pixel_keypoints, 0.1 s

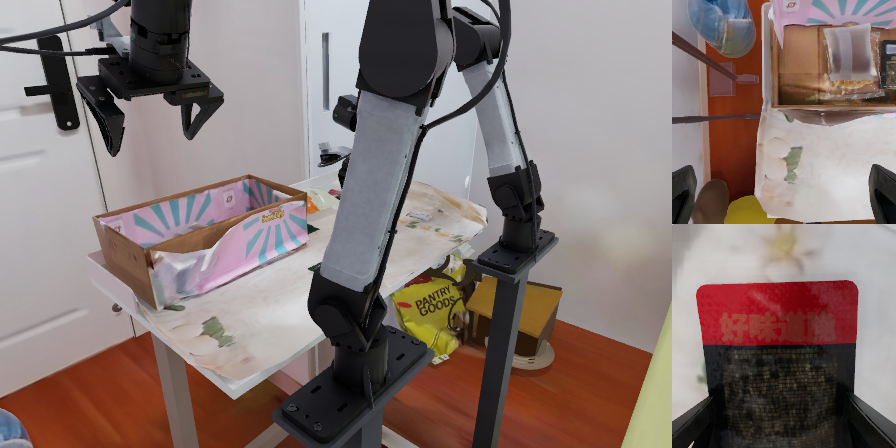R 39 -73 1126, -24 86 46, 31 -38 87, 70. L -226 -108 573, -31 71 63, 67 -30 67, 98. Camera 401, -1 -92 -40

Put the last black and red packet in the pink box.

R532347464513426471524411466 L324230500361357502267383497
